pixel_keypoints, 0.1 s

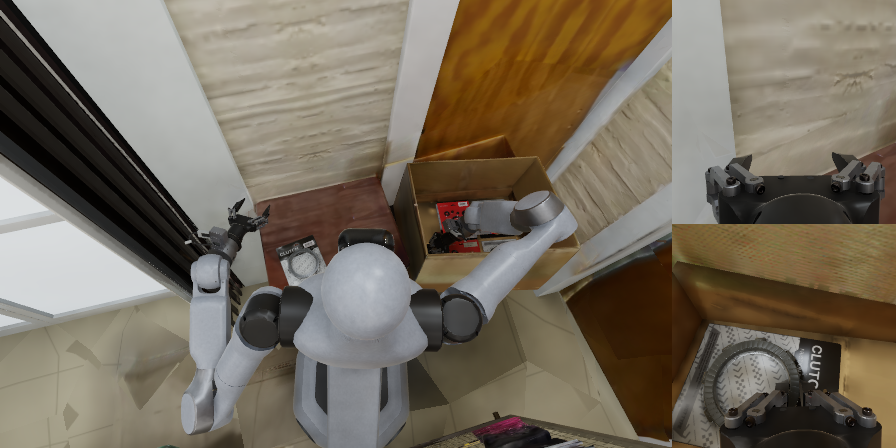R 353 124 1434, -48 50 72, -23 -86 45, 13. L -260 -71 1175, 29 -69 67, 96 24 -17, 90. Camera 1165, -2 -45 -89

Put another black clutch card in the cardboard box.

R608526501587549503586544499
